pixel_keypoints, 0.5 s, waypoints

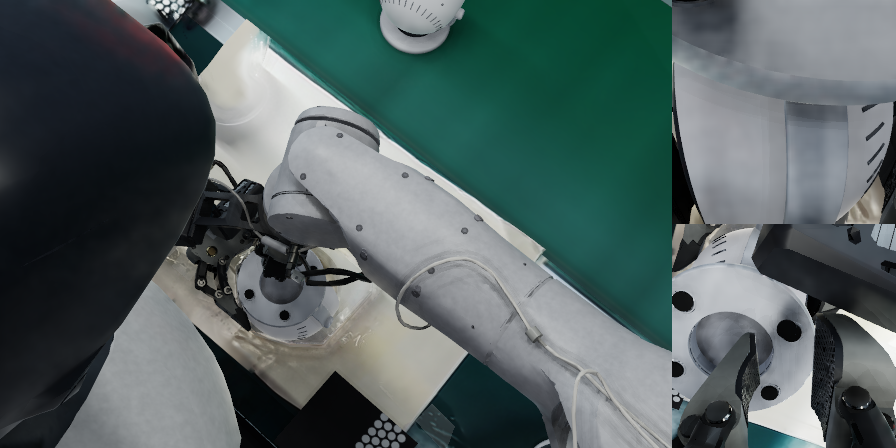R -65 24 968, -24 26 94, 21 -93 31, 25. L -68 83 1054, 74 67 -2, -63 69 -35, 91. Camera 1098, 0 -31 -95

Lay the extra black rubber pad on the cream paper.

R455510494423562499451508498 L366503500412655501470560499
